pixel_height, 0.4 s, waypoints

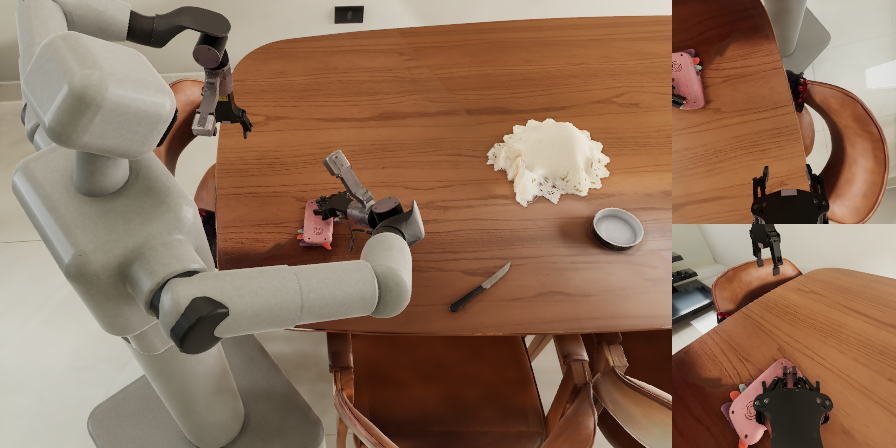R -36 1124 890, -58 53 62, 73 0 68, 8. L -262 1050 1051, 0 100 0, -99 0 11, 70. Camera 1162, 0 81 59, 100 0 0

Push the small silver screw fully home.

R322201039500500500492 L230131112500500500501
